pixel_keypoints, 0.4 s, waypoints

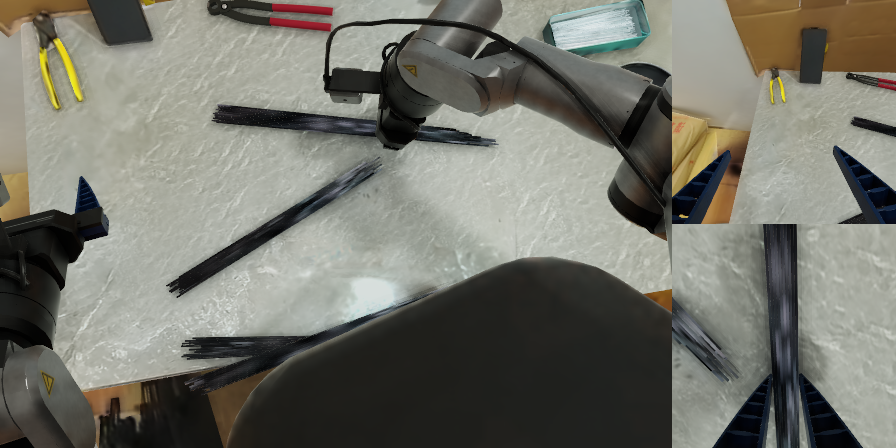R 79 -149 917, -18 19 97, 12 -97 22, 26. L -337 -28 667, -25 -63 74, 96 -27 10, 101. Camera 877, 0 -22 -97

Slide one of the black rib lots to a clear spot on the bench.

R628337493594393496603358494
